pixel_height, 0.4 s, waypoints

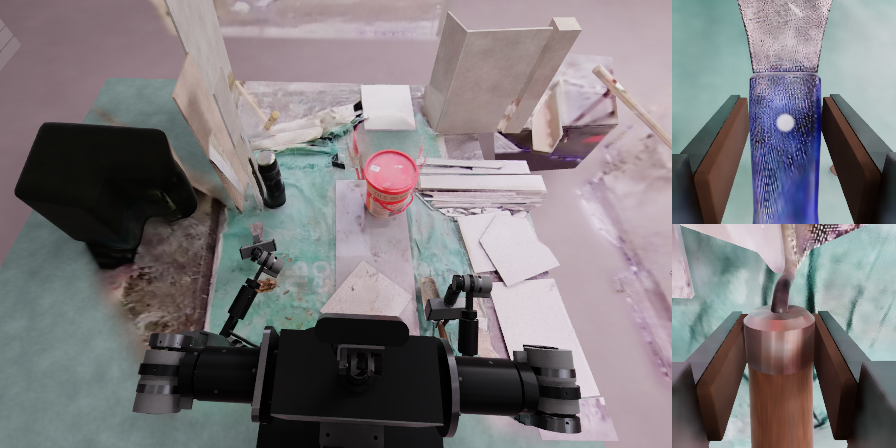R 395 1409 369, 1 98 -21, 100 0 6, 24. L -353 1427 729, -16 82 55, 96 0 29, 30. Camera 1496, -1 86 51, 100 1 0

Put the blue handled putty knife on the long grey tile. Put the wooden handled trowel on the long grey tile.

R426293090500446500476 L280238081501535500470
